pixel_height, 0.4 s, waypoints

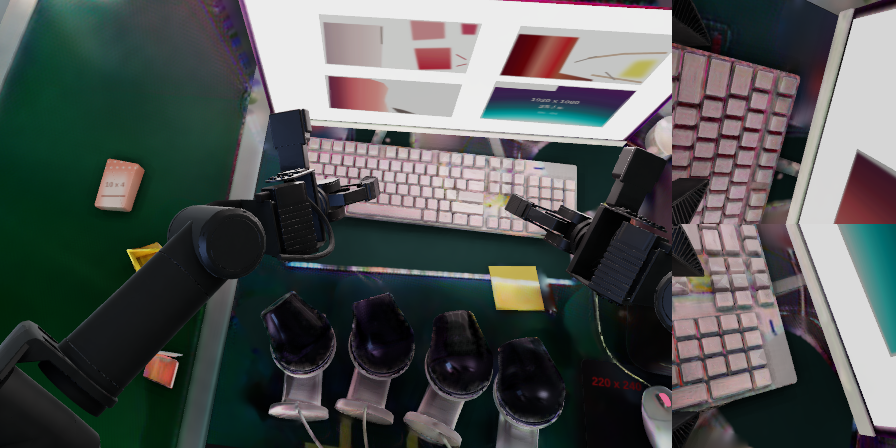R 320 827 351, -8 80 59, 92 29 -26, 108. L -1 825 395, 23 80 55, 96 -28 1, 108. Camera 839, 0 93 37, 100 0 0

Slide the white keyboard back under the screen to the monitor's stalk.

R540205024501498501500 L343180027500503499499
